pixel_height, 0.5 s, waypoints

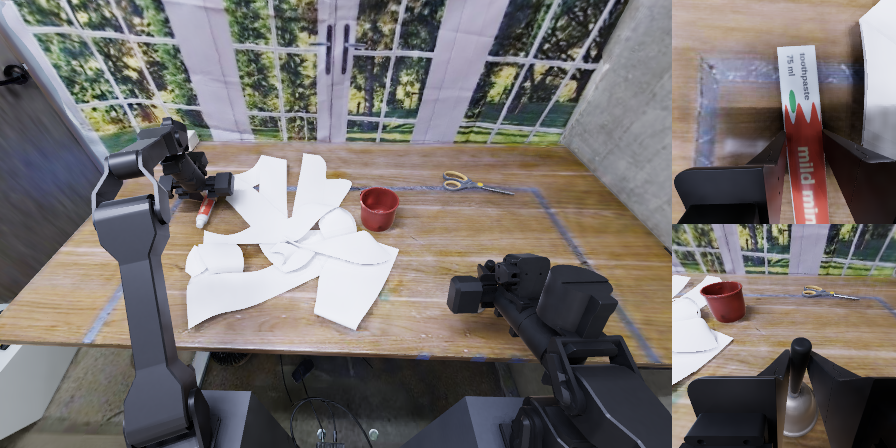R 272 440 299, -3 38 93, 100 0 3, 12. L -367 527 604, -1 94 35, 100 -1 5, 29. Camera 541, -1 72 69, 100 1 0

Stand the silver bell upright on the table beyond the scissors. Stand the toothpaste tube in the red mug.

R490262121500501500488 L206194035503502499471
